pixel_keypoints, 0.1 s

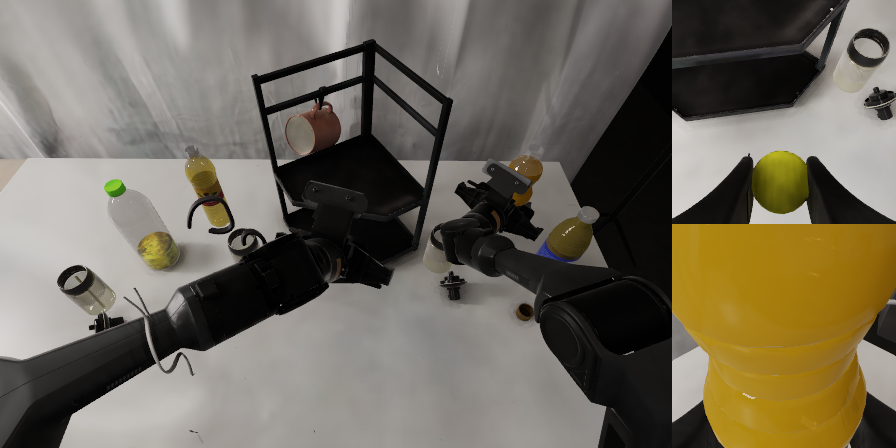R 340 -50 742, 66 -34 68, 72 55 -42, 60. L 15 42 571, 28 -1 96, 92 29 -27, 32. Camera 717, -3 -62 -79

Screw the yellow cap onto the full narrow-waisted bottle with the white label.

R652497421672457414691476434 L484554500525549501496535499
